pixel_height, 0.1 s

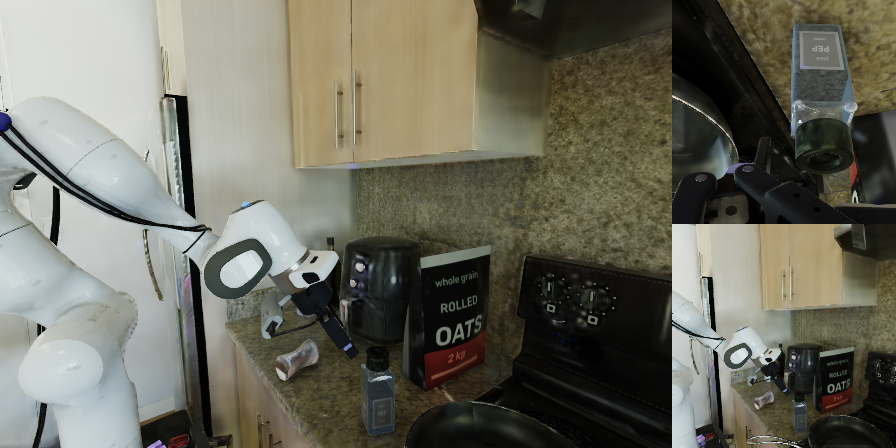R 20 333 600, 53 84 12, -22 0 98, 89. Camera 530, 0 14 99, 100 2 0

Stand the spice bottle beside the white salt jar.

R357352177500498501499
